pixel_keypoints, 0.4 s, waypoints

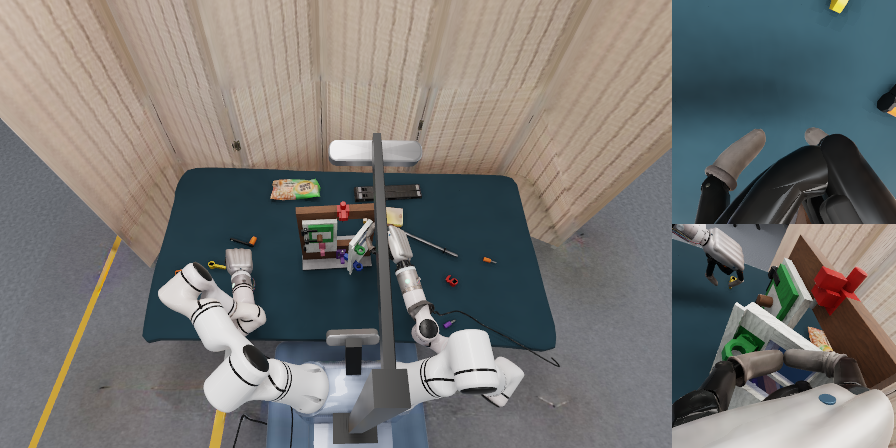R 90 39 1118, -85 -13 51, 19 -98 6, 0, tips 15 98 107, 5 107 145, -8 78 94, -25 82 77, -43 76 77. L -309 157 1281, 18 38 91, -16 -90 41, 31, tips 19 94 118, 44 121 142, 34 75 79, 51 74 70, 61 80 51. Camera 1255, 0 -51 -86

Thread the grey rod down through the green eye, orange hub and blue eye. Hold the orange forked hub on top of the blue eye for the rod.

R592536538555537549558517553t499499507i500509504l500500500 L373544529373554522374578517t500500500i500500500
